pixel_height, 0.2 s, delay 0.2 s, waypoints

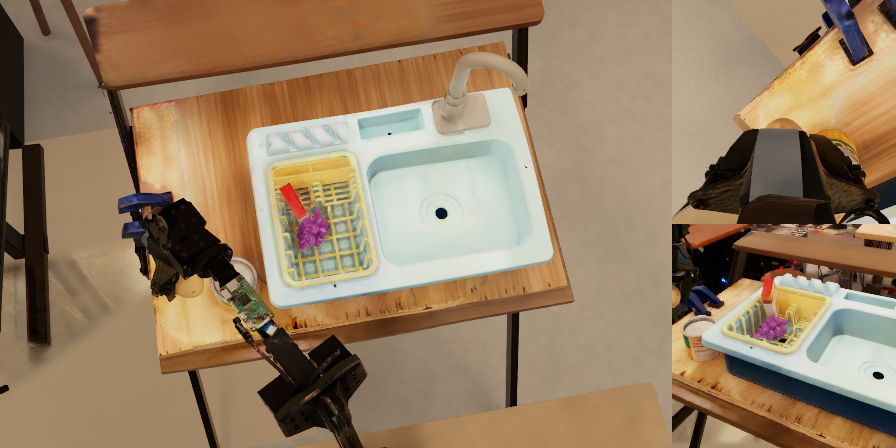R -208 1153 291, -14 97 -20, 51 24 82, 42. Camera 1253, 0 95 30, 100 0 0

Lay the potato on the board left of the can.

R174288064498499499458
